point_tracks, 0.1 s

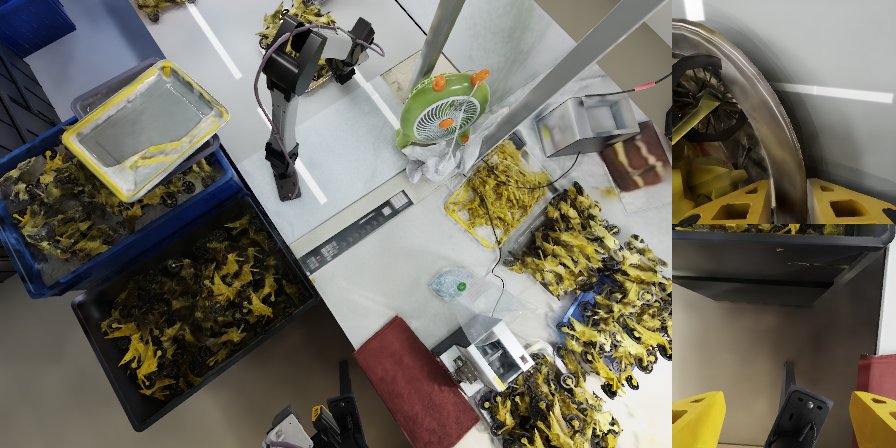R -68 417 641, -25 -15 96, 78 -62 11, 63. L 1 -519 1045, -19 -26 95, 54 78 32, 17. Camera 955, 0 -18 -98
0: (313.9, 478.8, 0.527)
1: (287.2, 438.6, 0.637)
2: (318.9, 411.1, 0.646)
10: (343.7, 62.1, 0.931)
11: (339.1, 75.7, 1.051)
12: (333.2, 65.5, 1.039)

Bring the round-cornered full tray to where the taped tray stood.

0: (313.9, 478.8, 0.527)
1: (287.1, 438.6, 0.637)
2: (319.0, 410.9, 0.646)
10: (346.0, 62.4, 0.918)
11: (341.4, 74.1, 1.036)
12: (338.2, 68.5, 1.030)
